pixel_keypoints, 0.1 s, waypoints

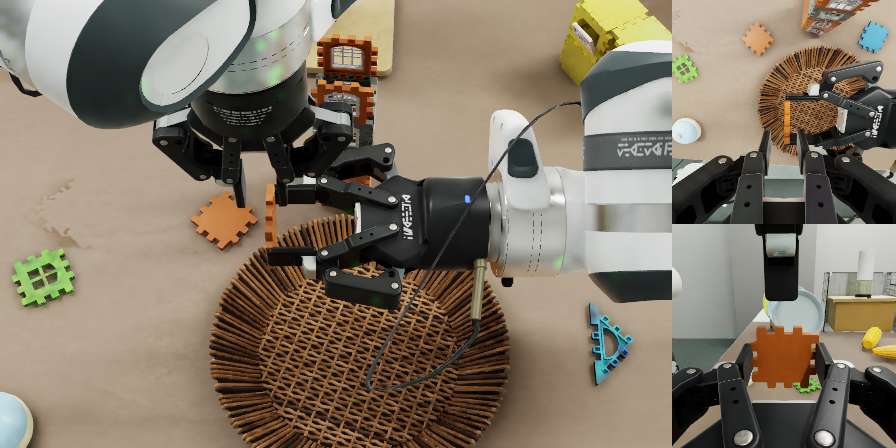R -45 1 789, -100 1 -1, -1 -86 51, 54. L -55 -26 738, 0 50 87, 100 -2 1, 28. Camera 867, 0 -51 -86

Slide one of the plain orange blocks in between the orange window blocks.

R594500499443530513445475487 L414293502462444501392444502
